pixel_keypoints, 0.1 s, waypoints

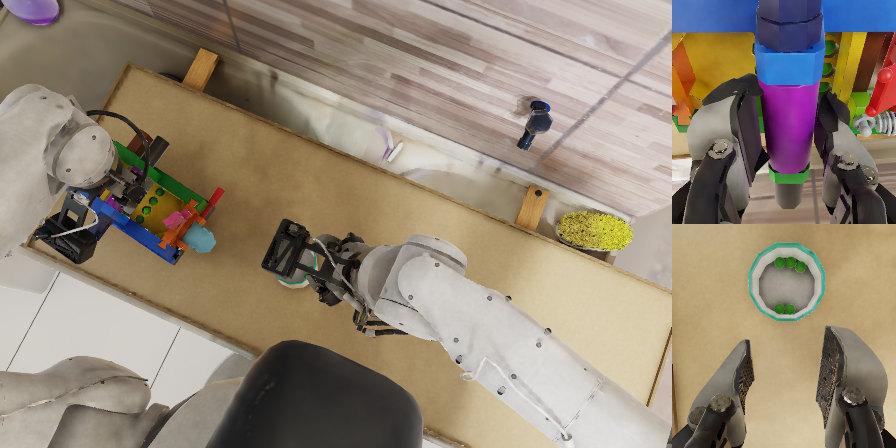R -24 58 882, -50 -5 87, 40 -90 18, 39. L -311 -52 916, -1 19 98, -84 -54 10, 29. Camera 1060, 0 -21 -98

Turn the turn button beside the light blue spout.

R527574499474591499492530500 L263416504287445502298456505
